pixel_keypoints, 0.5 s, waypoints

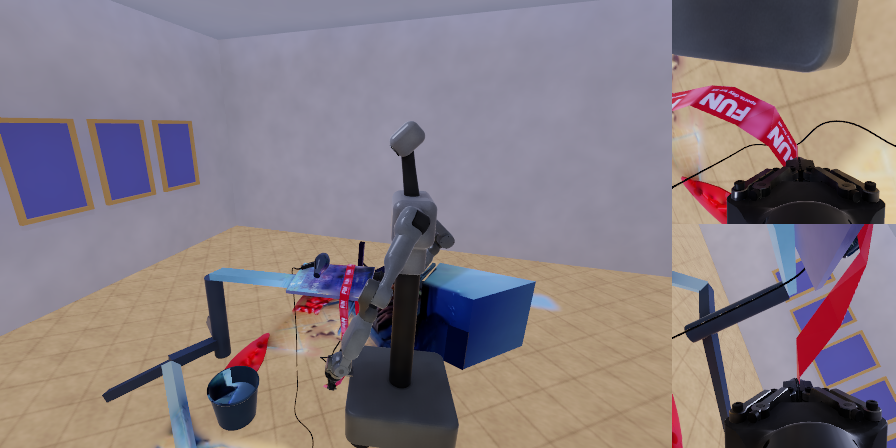R 103 328 1979, -100 -1 8, 1 -100 10, 3. L -33 794 1523, -15 70 70, -4 70 -71, 2. Camera 783, 0 -95 -30

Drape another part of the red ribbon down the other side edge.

R535581498516581498516578498 L497730500493744503493741497
